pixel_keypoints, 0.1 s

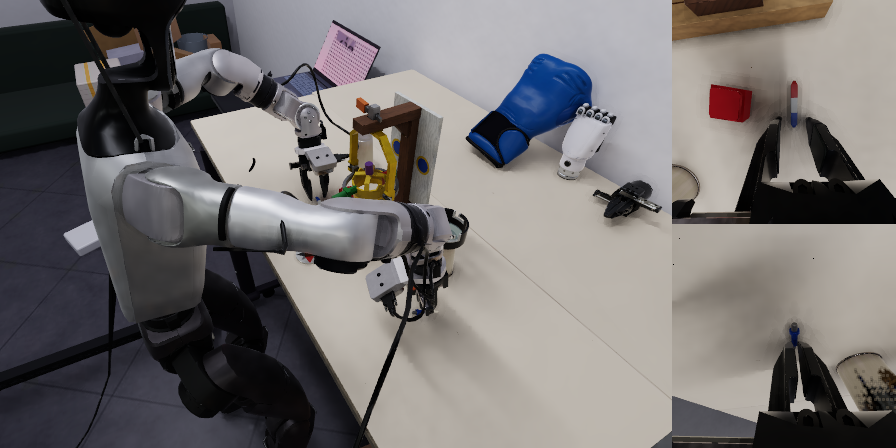R 152 138 711, 17 73 66, -15 -65 75, 6. L -41 -67 951, 13 92 37, -91 26 -31, 27. Camera 585, -1 -76 -65

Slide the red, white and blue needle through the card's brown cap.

R588549497592629500588615494 L473376500471460499492452501
